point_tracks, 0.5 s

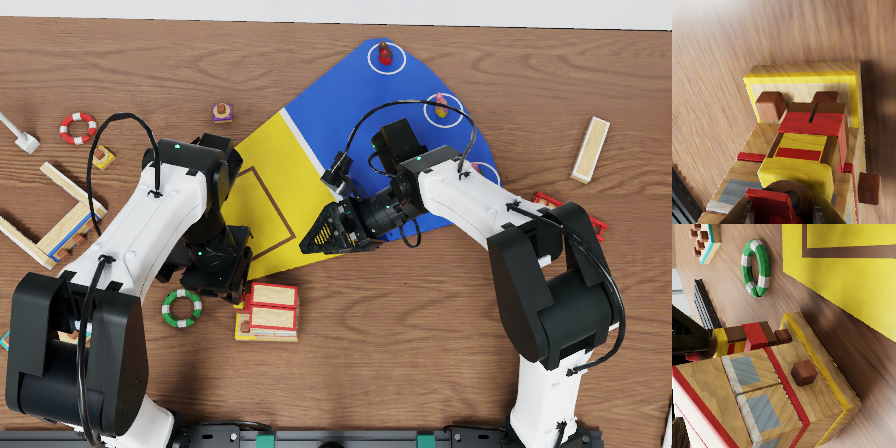R -25 34 850, -84 45 31, 38 7 92, 79. L -143 97 811, 16 66 74, 22 -75 62, 20. Camera 893, 3 -36 -93
0: (388.8, 209.3, 0.813)
1: (304.7, 245.5, 0.804)
2: (331.8, 247.7, 0.896)
10: (208.0, 238.6, 0.723)
11: (239.7, 281.3, 0.824)
12: (230.5, 304.4, 0.799)

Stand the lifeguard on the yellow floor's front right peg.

0: (388.7, 209.2, 0.813)
1: (304.5, 245.3, 0.803)
2: (331.8, 247.6, 0.896)
10: (209.6, 239.9, 0.729)
11: (240.8, 283.2, 0.829)
12: (232.2, 304.8, 0.805)
